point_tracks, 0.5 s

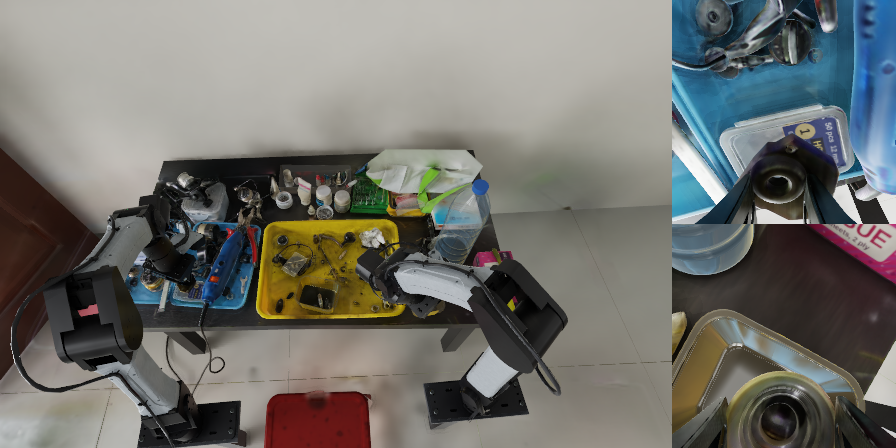R 220 165 913, 55 19 82, 57 63 -53, 53. L -377 135 934, 3 57 82, 93 27 -23, 26. Camera 925, -3 -55 -84
0: (408.2, 290.7, 0.815)
1: (417.4, 282.2, 0.932)
2: (438.5, 304.2, 0.894)
10: (162.6, 253.9, 0.836)
11: (190.5, 281.7, 0.929)
12: (174.6, 276.0, 0.940)

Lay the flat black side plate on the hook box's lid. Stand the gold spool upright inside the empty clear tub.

0: (406.3, 290.9, 0.826)
1: (416.3, 279.6, 0.941)
2: (435.3, 300.6, 0.909)
10: (165.4, 257.1, 0.851)
11: (191.3, 283.5, 0.945)
12: (177.3, 278.2, 0.955)
